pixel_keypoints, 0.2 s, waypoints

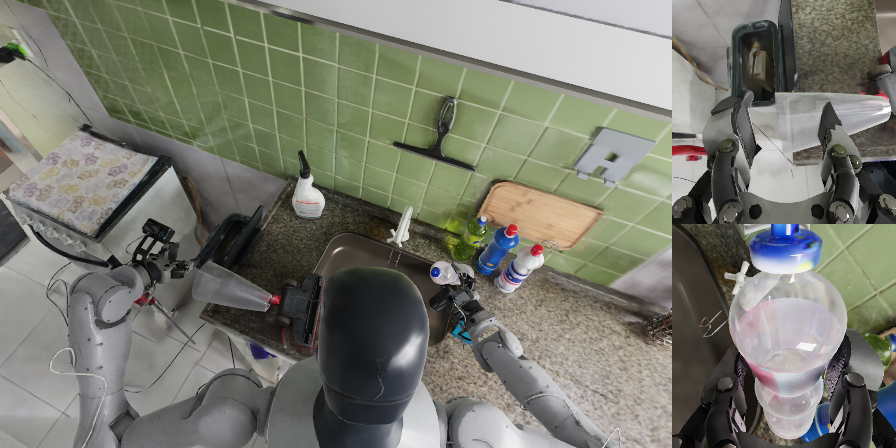R 315 136 1108, -39 -75 54, 65 -64 -42, 67. L -393 86 1014, 36 -26 90, 90 36 -25, 53. Camera 1296, 2 -55 -84

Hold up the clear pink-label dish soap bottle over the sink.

R631624500601578493612564508 L316574500361556501341542499
